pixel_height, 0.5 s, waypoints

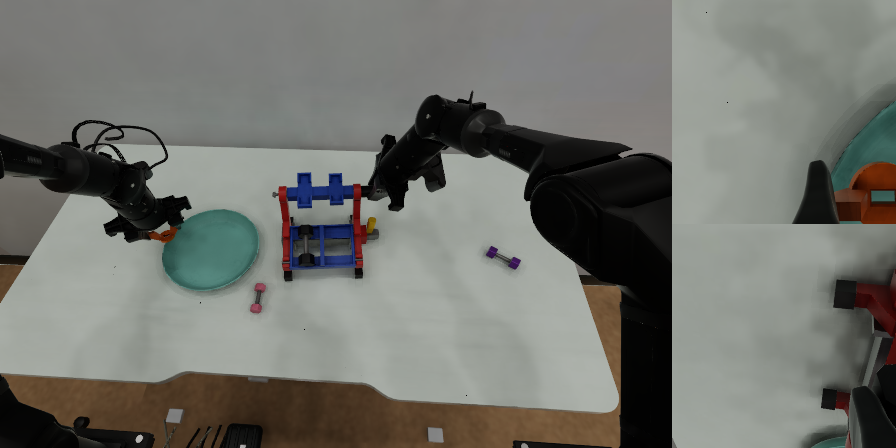R 73 519 450, -38 91 18, 4 22 -98, 20. L -348 582 403, -12 95 27, 90 -1 44, 53. Camera 658, 0 82 58, 100 0 0

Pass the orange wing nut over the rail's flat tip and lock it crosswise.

R373190139499500500480 L173241067478462473459
